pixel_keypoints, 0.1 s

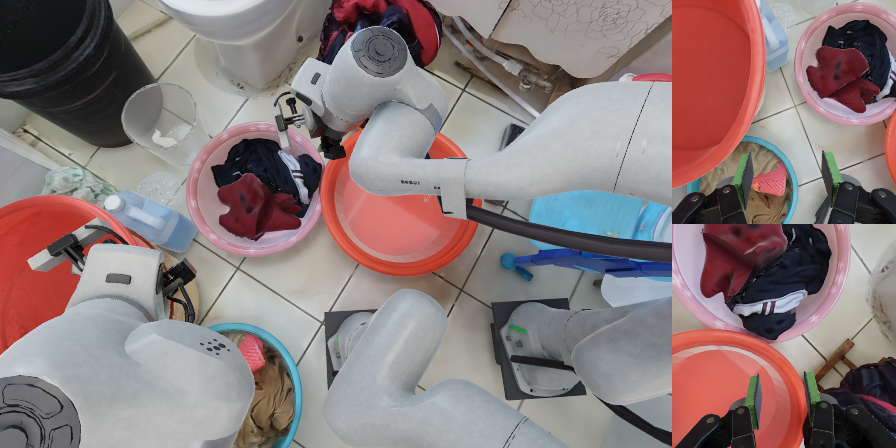R -35 -186 754, -27 7 96, -29 -96 -1, 42. L -267 93 530, -25 -8 96, 78 -60 15, 65. Camera 1069, 2 -22 -98

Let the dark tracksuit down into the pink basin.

R502343504492393503484356504 L301630500349565501299620499
